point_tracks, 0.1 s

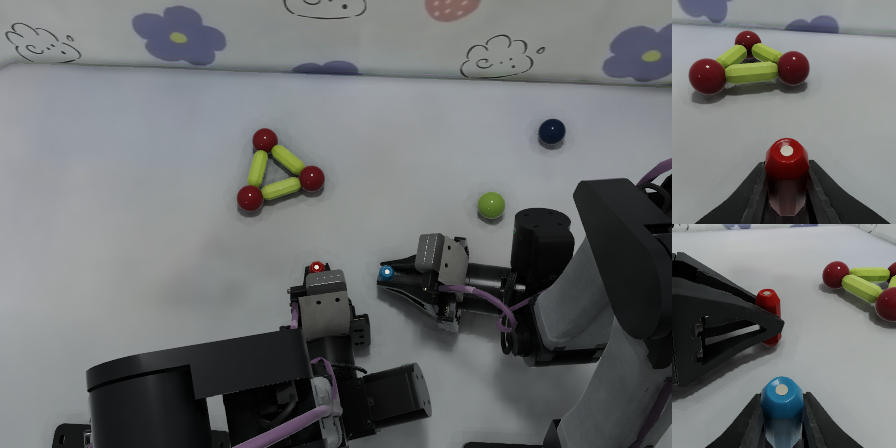R 67 64 706, -94 -11 33, 21 -92 32, 18. L -22 65 710, -13 -82 56, 99 -14 2, 18. Camera 721, -2 -33 -94
0: (489.8, 290.0, 0.667)
1: (387.3, 290.7, 0.700)
2: (392.9, 261.6, 0.712)
10: (330.2, 368.5, 0.643)
11: (333.3, 273.9, 0.711)
12: (303.4, 278.2, 0.710)

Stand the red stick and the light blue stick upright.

0: (489.8, 290.1, 0.667)
1: (388.6, 283.8, 0.703)
2: (391.6, 268.4, 0.709)
10: (329.7, 369.4, 0.643)
11: (326.0, 276.2, 0.712)
12: (310.1, 278.4, 0.711)
